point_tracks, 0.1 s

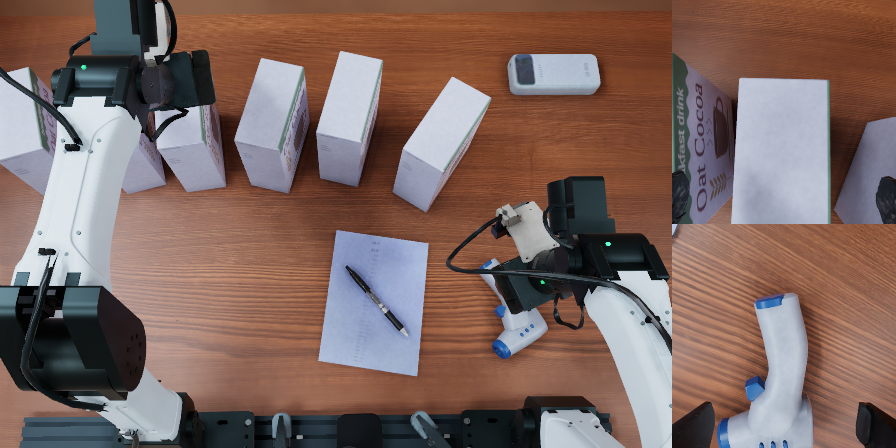R 268 77 822, -6 16 98, 91 -40 12, 70. L -232 -193 787, -7 -25 97, 99 -14 4, 94. Camera 911, -1 -31 -95
0: (559.8, 270.6, 0.704)
1: (495.2, 290.3, 0.817)
2: (549.5, 264.8, 0.828)
10: (145.3, 84.5, 0.671)
11: (208.6, 78.0, 0.789)
12: (125.8, 89.1, 0.785)

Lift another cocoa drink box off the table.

0: (559.9, 270.7, 0.704)
1: (495.1, 290.3, 0.817)
2: (549.6, 264.6, 0.828)
10: (150.3, 91.3, 0.688)
11: (211.9, 85.5, 0.807)
12: (130.5, 96.4, 0.803)
